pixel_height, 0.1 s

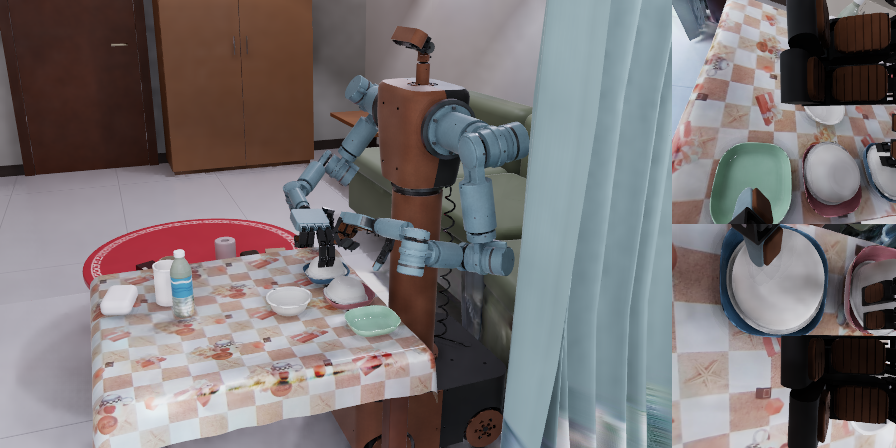R -45 799 1915, 0 99 15, 9 -15 99, 98, tips -75 -57 119, -103 -167 115, -79 -181 111, -14 -81 59, 5 -92 53. L 61 694 1629, -23 94 -26, -77 -1 64, 132, tips -81 52 120, -112 199 97, -86 211 93, -12 82 61, 8 92 54. Camera 894, 0 34 94, 100 0 0

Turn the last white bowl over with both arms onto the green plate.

R316260098509522511479t501493496i510519503m510519504r500500499l500500500 L359258200500500500501t500501500i500500500m500500500r500500500l500500500
